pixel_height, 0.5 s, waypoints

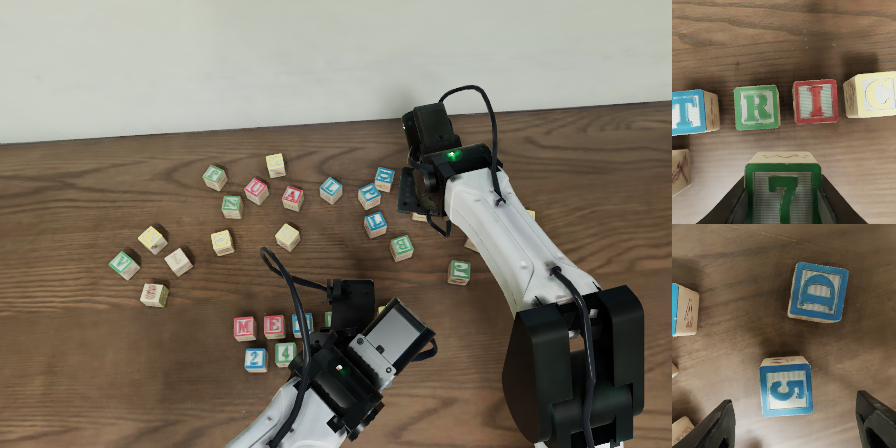R 144 685 391, 8 92 38, 99 -2 -16, 56. L 8 666 150, -1 89 46, 100 2 0, 29. Camera 749, -1 89 45, 100 1 0

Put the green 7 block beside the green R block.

R426196068502501501501 L344347069504493499485
